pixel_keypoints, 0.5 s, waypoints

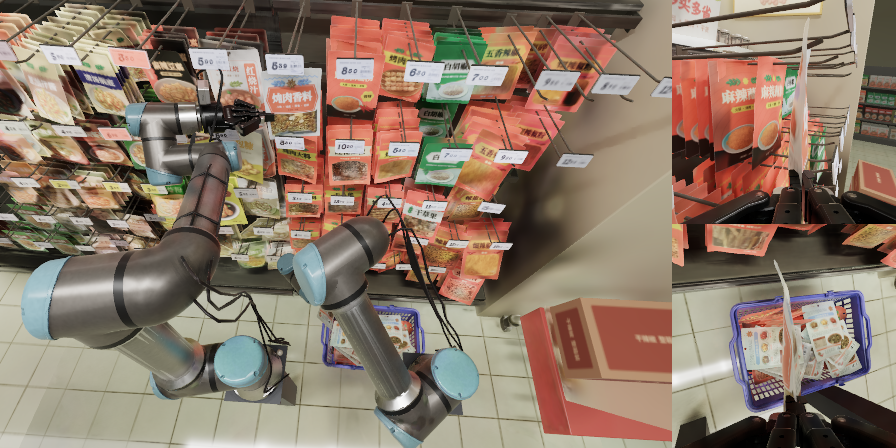R -58 312 1319, 34 59 73, 90 1 -43, 2. L -175 -283 857, 94 -13 32, 30 78 -56, 4. Camera 1941, 2 -53 -85

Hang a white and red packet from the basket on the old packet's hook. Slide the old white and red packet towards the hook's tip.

R474595500484614498487615502 L381340488431342489430335482
